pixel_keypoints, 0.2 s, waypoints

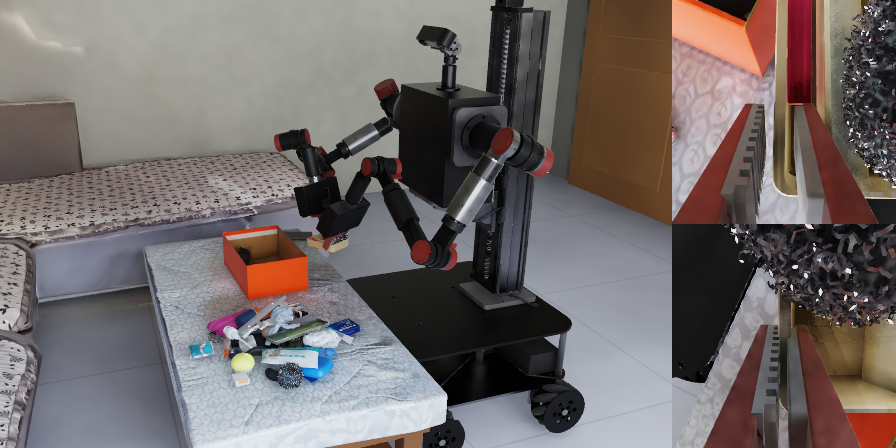R -28 27 2015, 22 96 16, -69 27 -67, 3. L -21 59 1918, -36 71 61, 67 -25 70, 11. Camera 869, 0 -94 -34

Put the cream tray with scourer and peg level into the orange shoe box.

R482456500492513498489514501 L510481496497524495492528498
